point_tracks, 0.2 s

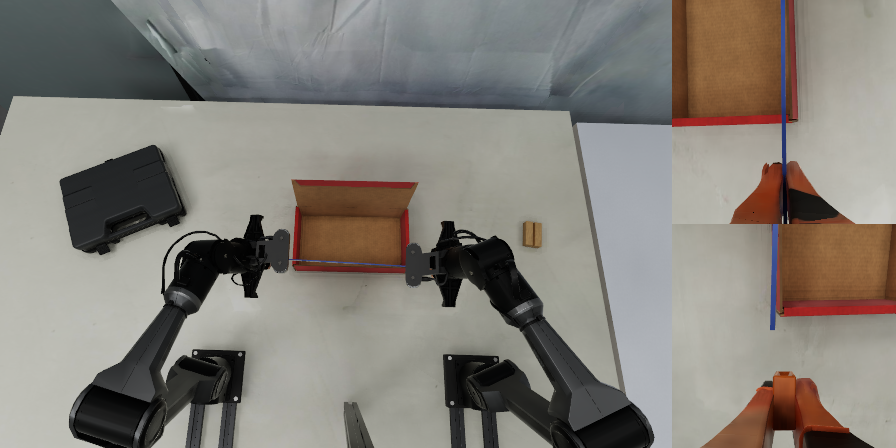R 207 87 811, -9 15 98, 4 -99 15, 10. L -137 75 829, 34 17 92, -4 98 -17, 2. Camera 971, 0 -31 -95
0: (457.9, 262.2, 0.693)
1: (434.8, 272.5, 0.808)
2: (434.7, 258.0, 0.813)
10: (240.3, 253.3, 0.718)
11: (271.7, 264.1, 0.827)
12: (272.4, 254.0, 0.831)

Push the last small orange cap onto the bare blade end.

0: (457.5, 260.8, 0.692)
1: (434.0, 269.0, 0.808)
2: (434.0, 259.4, 0.811)
10: (240.5, 253.4, 0.718)
11: (271.9, 263.8, 0.827)
12: (272.6, 254.5, 0.831)
